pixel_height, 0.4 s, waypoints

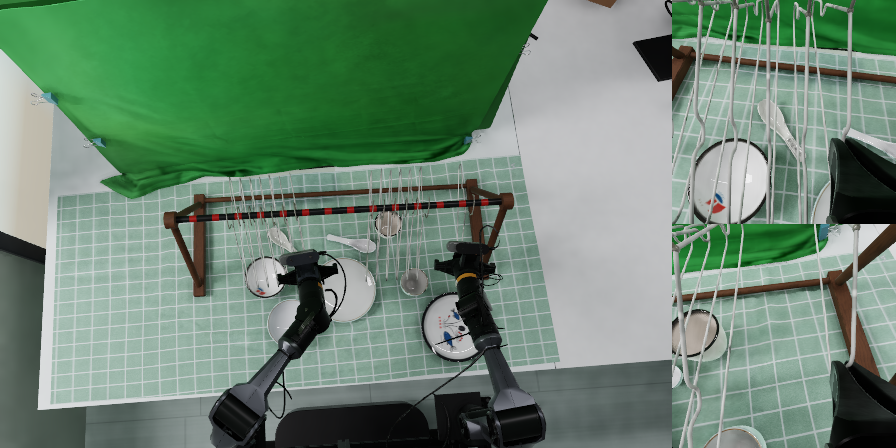R 314 1366 274, 5 71 70, 100 -1 -6, 2. L -77 1355 256, -14 69 71, 98 0 19, 2. Camera 1524, 0 97 24, 100 0 0

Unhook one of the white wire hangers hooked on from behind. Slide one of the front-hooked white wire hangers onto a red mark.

R457250163500492500498 L305256178500500500498
